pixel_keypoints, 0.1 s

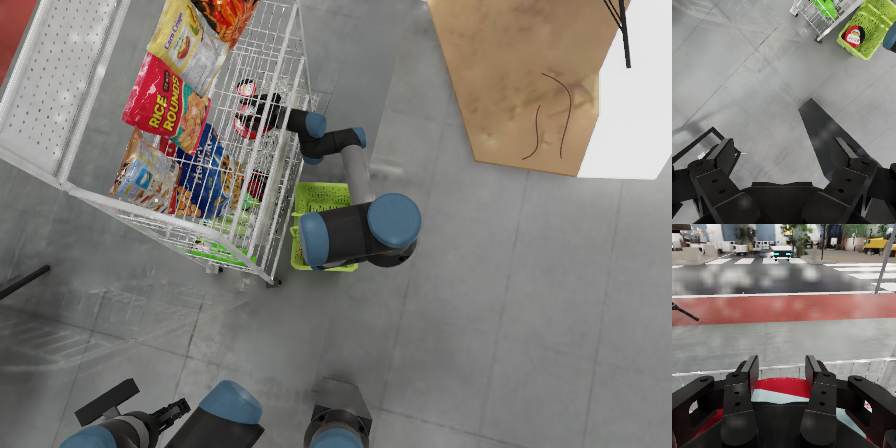R -317 -388 1784, -91 -25 33, 33 -92 20, 42. L -318 359 947, 0 21 98, 84 -53 11, 85. Camera 1297, 0 -21 -98

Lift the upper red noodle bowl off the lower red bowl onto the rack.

R439340501405342501412318501 L299816500
